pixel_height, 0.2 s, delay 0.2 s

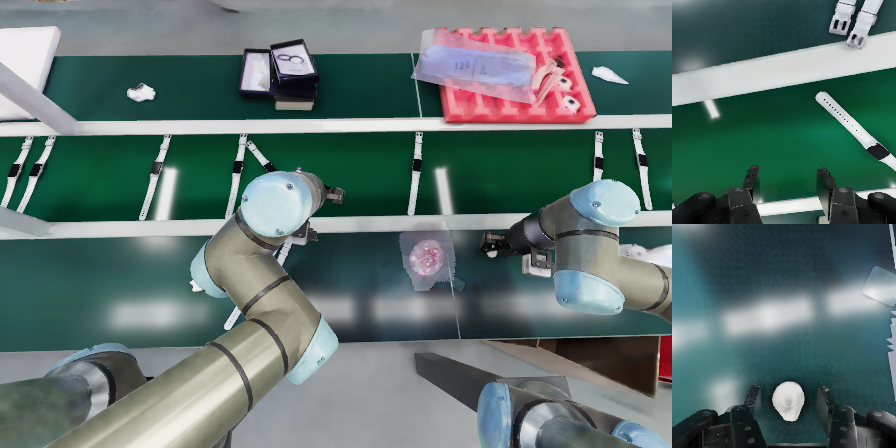R 412 690 160, -1 100 -1, -98 0 18, 49. L -40 569 274, 9 87 49, -98 0 18, 50. Camera 710, 1 95 32, 100 -1 0

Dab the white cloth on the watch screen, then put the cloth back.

R510245085500499500501 L315189142500500500501
